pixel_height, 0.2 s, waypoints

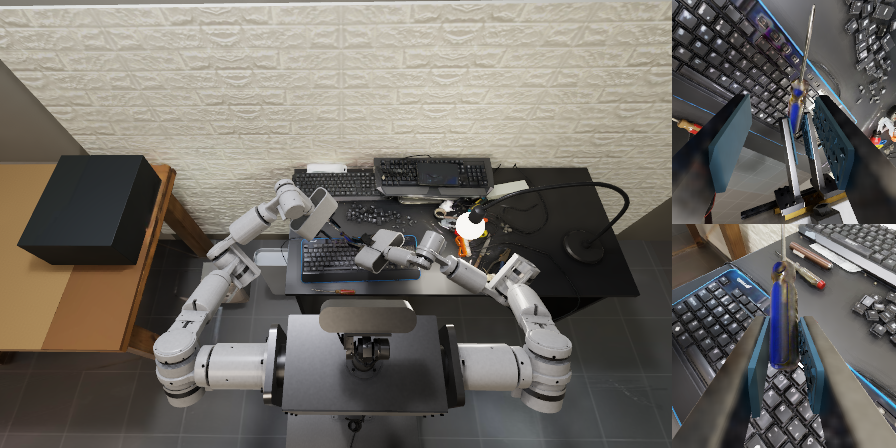R 42 1165 582, -61 59 52, 65 0 76, 17. L -31 1114 599, 40 91 5, 62 -31 72, 39. Camera 1283, -2 87 49, 100 2 0

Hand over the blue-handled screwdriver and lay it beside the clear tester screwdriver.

R347242122497497497483 L333231169500499500501
